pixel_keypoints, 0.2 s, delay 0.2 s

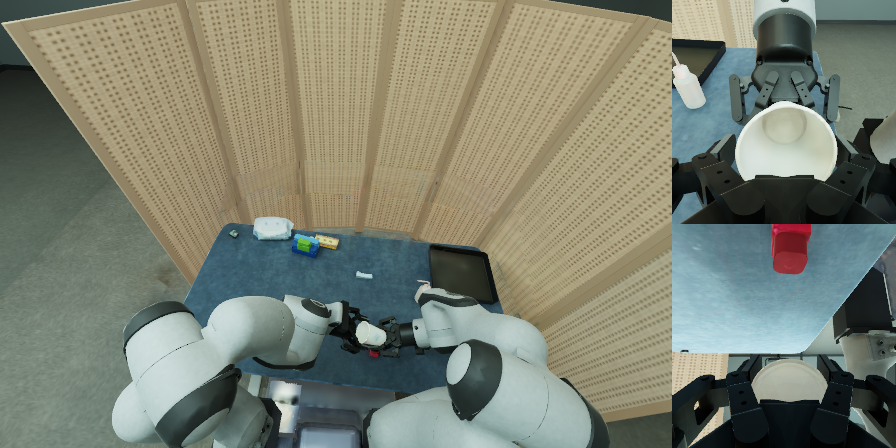R 132 409 984, -88 28 38, -5 74 -67, 51. L 106 378 953, 84 40 37, -6 74 -67, 85. Camera 1148, 3 -66 -75

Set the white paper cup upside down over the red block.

R570665500536654504537689496 L485643476515679480515637474
